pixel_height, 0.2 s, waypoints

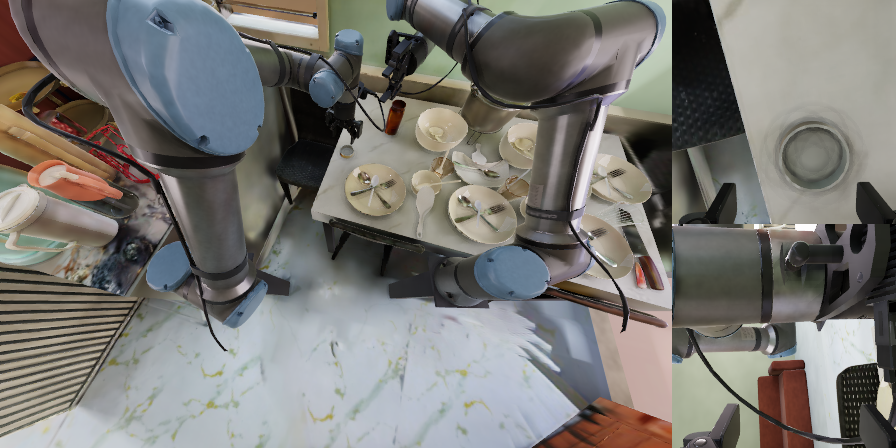R 140 374 598, -63 18 -75, 12 98 14, 79. L 23 574 611, -1 100 2, 86 2 -50, 79. Camera 648, -1 92 38, 100 1 0

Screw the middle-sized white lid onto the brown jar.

R383089274500500500501 L344139074500501500501
